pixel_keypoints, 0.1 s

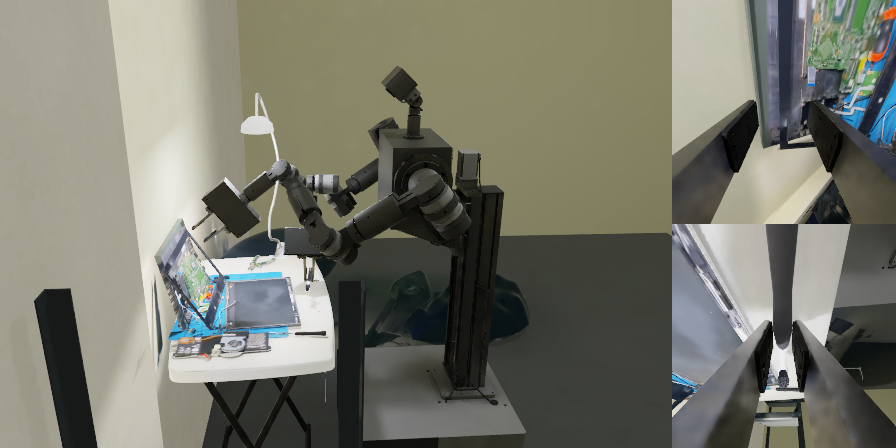R -87 171 1901, -1 100 3, 100 2 -3, 15. L -392 24 1728, -79 60 16, 62 73 30, 42. Base. Head 0 46. Camera 871, 0 -94 -34

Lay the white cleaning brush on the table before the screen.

R474527496469582495477582496 L398475500375526501359499499 B500500500 E500500
